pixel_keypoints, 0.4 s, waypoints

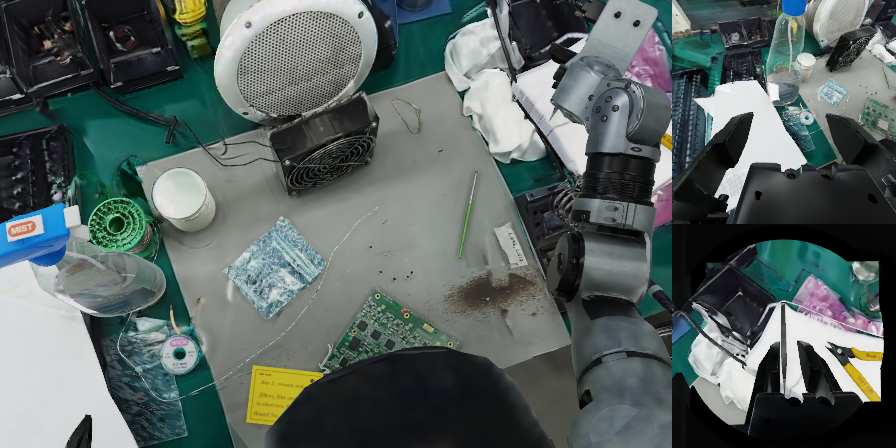R 298 -182 705, 35 -35 87, 85 50 -14, 18. L -256 172 502, 6 -64 77, 100 4 -5, 82. Camera 714, 0 -26 -96

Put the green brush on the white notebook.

R752290490736255490762276492 L132924500
